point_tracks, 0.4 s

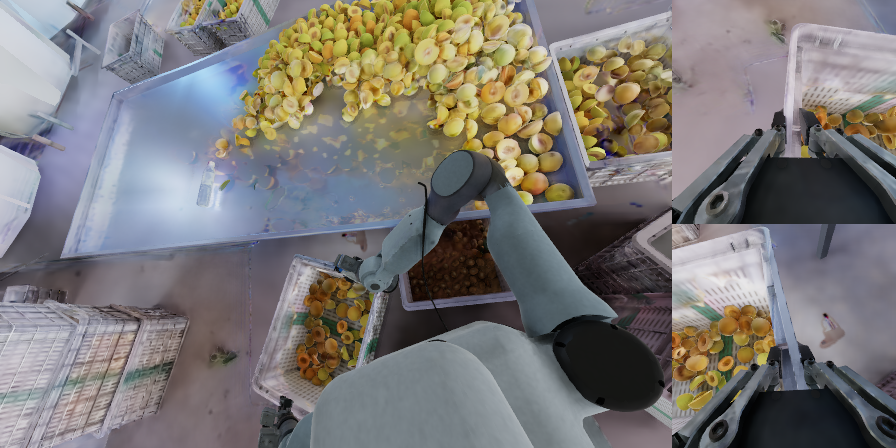R 38 173 1042, -25 10 96, 41 -89 20, 18. L -202 643 981, -32 11 94, 17 -97 17, 16. Camera 1234, -36 -29 -89
0: (355.5, 270.2, 0.926)
1: (343.8, 272.8, 1.038)
2: (347.7, 263.8, 1.045)
10: (285.7, 417.5, 0.868)
11: (282.2, 393.6, 0.984)
12: (280.2, 404.2, 0.978)

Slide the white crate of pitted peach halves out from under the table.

0: (359.2, 281.0, 0.900)
1: (346.5, 279.9, 1.012)
2: (348.8, 275.2, 1.017)
10: (283.6, 418.8, 0.868)
11: (280.3, 395.8, 0.984)
12: (278.9, 401.5, 0.981)
